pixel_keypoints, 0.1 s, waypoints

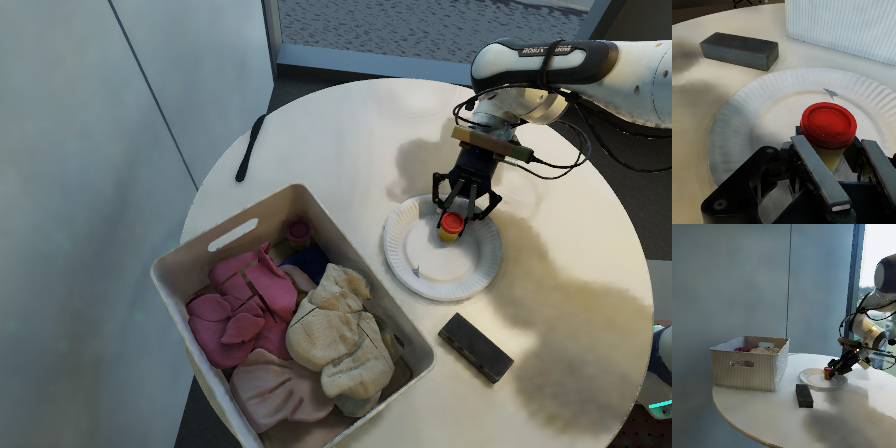R 222 7 937, -37 93 4, -90 -37 23, 38. Camera 865, 0 -47 -88

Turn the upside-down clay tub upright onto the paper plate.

R632415506613503508603497498
